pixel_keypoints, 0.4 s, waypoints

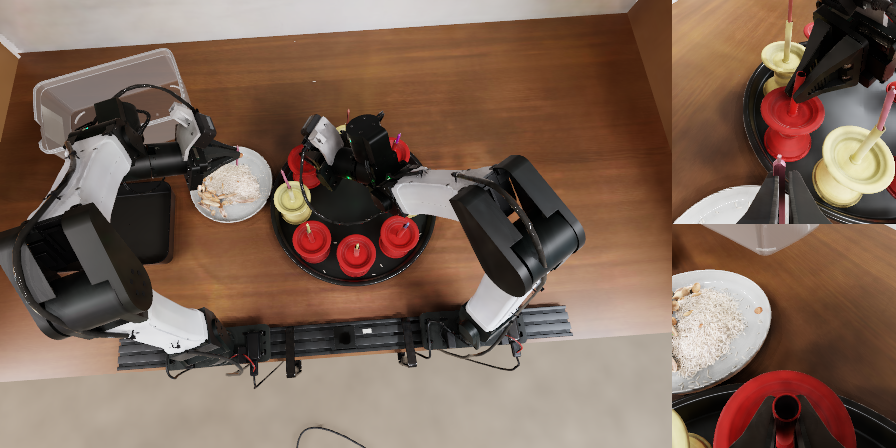R -60 -143 780, -78 -28 56, 49 -83 27, 10. L -193 -132 710, 84 -20 51, 42 84 -36, 4. Camera 812, -1 -29 -96

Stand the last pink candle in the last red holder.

R518412500468402501474389499 L376394535442370490439360490
